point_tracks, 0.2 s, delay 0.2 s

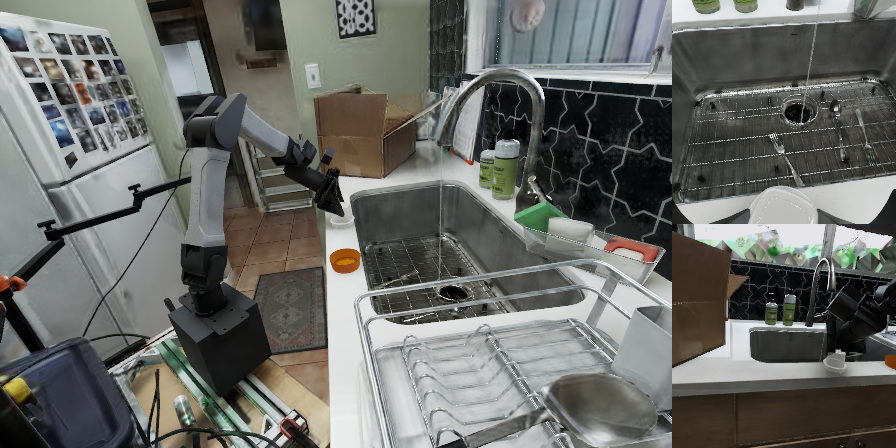R 16 -43 991, 89 44 13, -9 44 -89, 54. Camera 687, -13 -89 -43
0: (305.3, 191.5, 0.976)
1: (342.1, 205.0, 1.024)
2: (340.3, 214.9, 0.958)

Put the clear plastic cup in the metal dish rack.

0: (304.7, 177.4, 0.915)
1: (343.6, 192.7, 0.963)
2: (342.3, 201.3, 0.902)
